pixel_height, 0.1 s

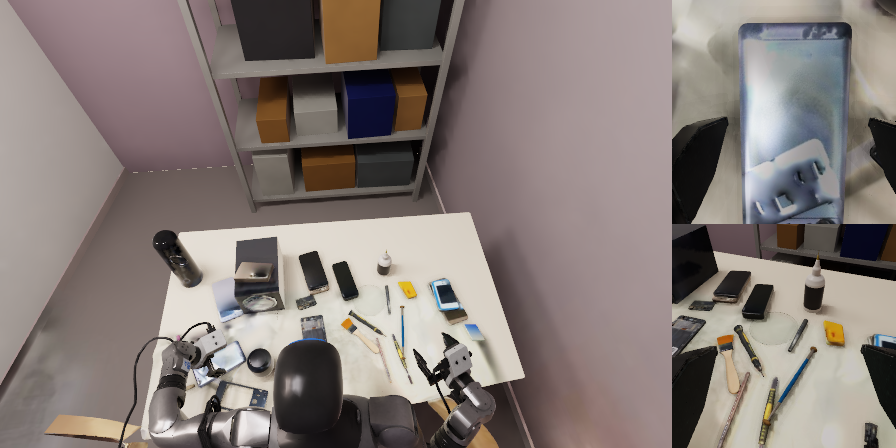R 206 935 290, -46 27 85, 89 3 46, 82. L -364 1100 305, 35 92 18, 52 -3 -86, 80. Camera 1135, -2 82 57, 100 3 0

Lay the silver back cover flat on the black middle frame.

R431344201 L219361025500500500501
